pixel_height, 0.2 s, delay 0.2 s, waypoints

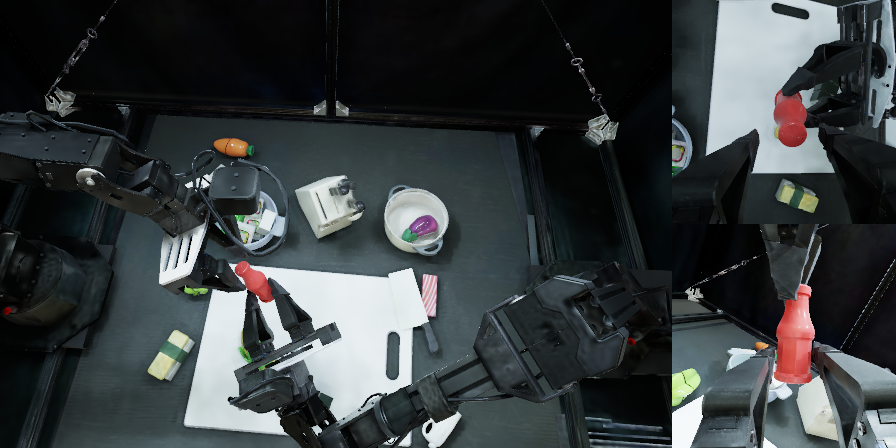R -88 599 190, -43 -21 88, 84 -45 31, 29. L -116 561 208, 53 83 -20, 5 -26 -97, 46. Camera 787, 2 90 44, 100 -2 0

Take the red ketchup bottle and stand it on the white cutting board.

R263291189500500500471 L244270225500499500499
